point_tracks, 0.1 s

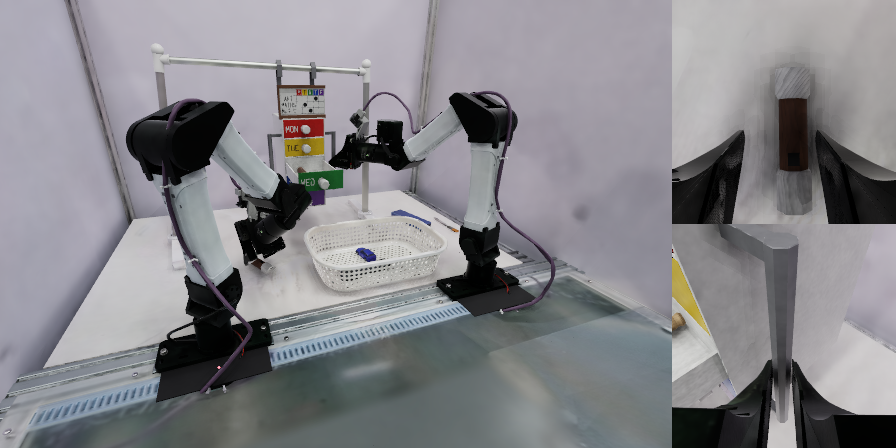R -7 -203 1003, -90 -19 40, 44 -36 82, 12. L -215 84 831, -61 34 72, 68 -25 69, 52. Camera 456, 0 -91 -40
0: (368.9, 164.5, 0.955)
1: (331.4, 161.4, 0.990)
2: (335.9, 159.5, 1.017)
10: (276.2, 242.2, 0.744)
11: (266.3, 251.4, 0.856)
12: (242.9, 260.2, 0.806)

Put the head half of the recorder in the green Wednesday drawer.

0: (368.8, 164.6, 0.955)
1: (332.2, 161.1, 0.995)
2: (335.0, 159.8, 1.012)
10: (278.5, 244.7, 0.752)
11: (268.9, 252.2, 0.865)
12: (246.0, 262.1, 0.816)
